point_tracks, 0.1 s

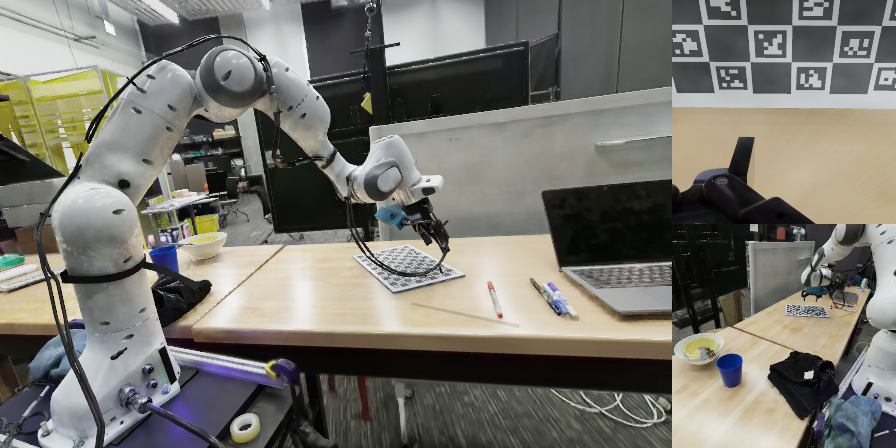R 287 68 960, 49 82 30, -26 -19 95, 86. Camera 367, -12 -96 -23
0: (420.0, 212.8, 0.924)
1: (448.4, 253.1, 0.910)
2: (428.1, 243.4, 1.010)

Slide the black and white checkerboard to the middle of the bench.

0: (425.4, 219.2, 0.936)
1: (453.8, 258.7, 0.923)
2: (433.1, 248.5, 1.023)
